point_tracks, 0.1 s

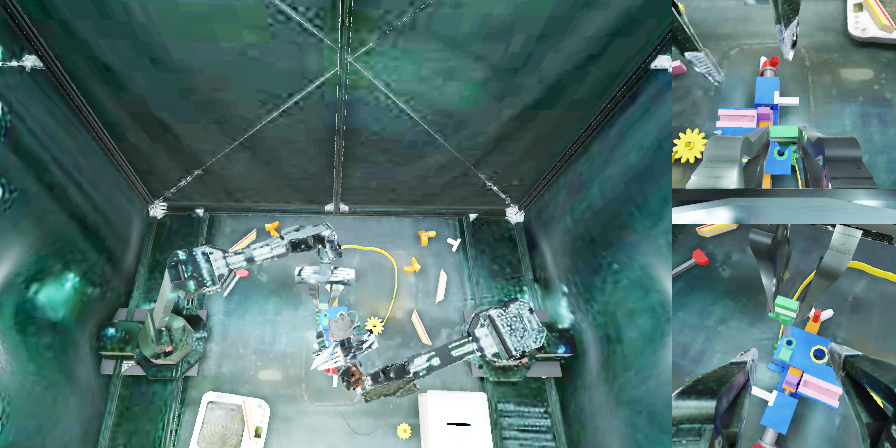R -6 259 1035, -32 -42 85, 93 -32 18, 49. L -32 212 1086, -4 90 44, -100 -4 -1, 21. Camera 1231, 2 -44 -90
0: (350.0, 361.4, 0.933)
1: (320.6, 332.9, 1.029)
2: (346.2, 322.6, 1.041)
10: (325.1, 265.9, 1.034)
11: (315.8, 304.6, 1.086)
12: (331.6, 305.3, 1.087)

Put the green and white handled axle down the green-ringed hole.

0: (350.7, 363.5, 0.956)
1: (321.4, 335.1, 1.051)
2: (346.8, 324.6, 1.063)
10: (325.0, 265.9, 1.034)
11: (319.8, 304.7, 1.087)
12: (327.4, 305.1, 1.087)
